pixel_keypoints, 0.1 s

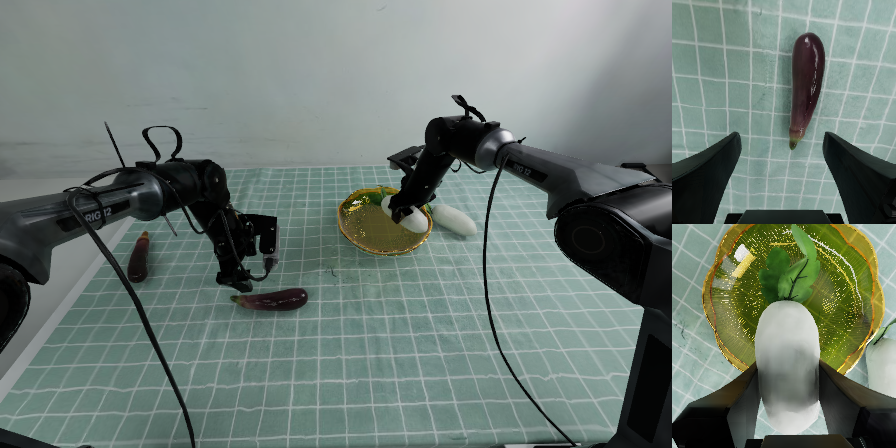R 160 -27 612, -13 55 83, 80 -44 41, 47. L -179 92 527, 7 70 71, 12 70 -71, 81. Camera 539, -2 -70 -71

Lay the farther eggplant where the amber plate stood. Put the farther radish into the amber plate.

R568433540548486551555480520 L398515488417610484422544494
